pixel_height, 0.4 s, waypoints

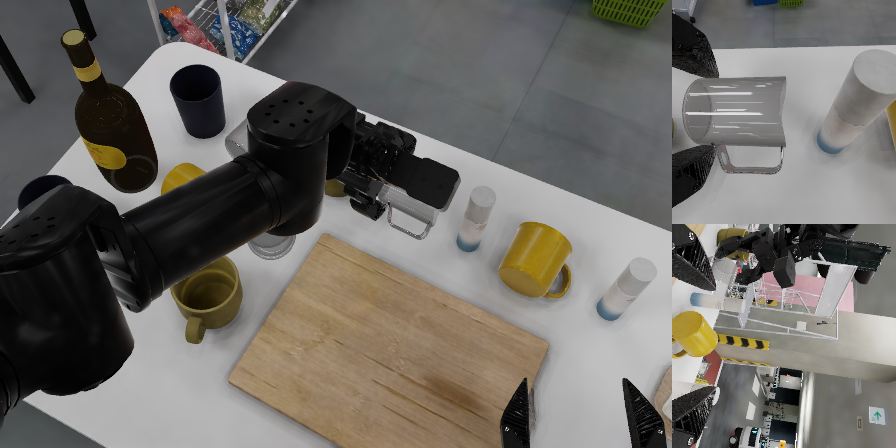R 241 679 225, 4 -10 99, 99 -15 -5, 92. L 83 808 543, 33 88 34, -45 46 -76, 65. Camera 837, 0 86 51, 100 0 0

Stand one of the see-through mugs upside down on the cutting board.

R579345161501497466500 L396175050500500500459
